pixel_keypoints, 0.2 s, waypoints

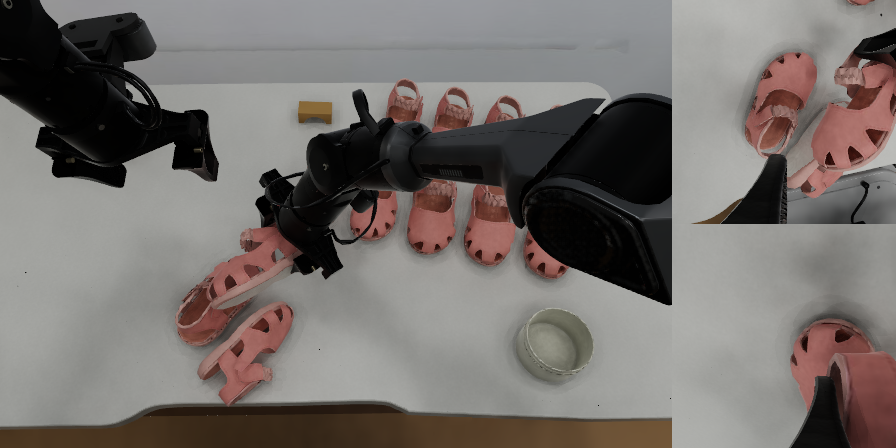R -66 27 688, -35 41 84, 57 81 -15, 59. L -169 -53 513, 23 33 92, 97 -4 -23, 94. Camera 712, 0 -52 -86

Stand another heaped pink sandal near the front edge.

R479470493442513490459550498 L242319499382412497274424501
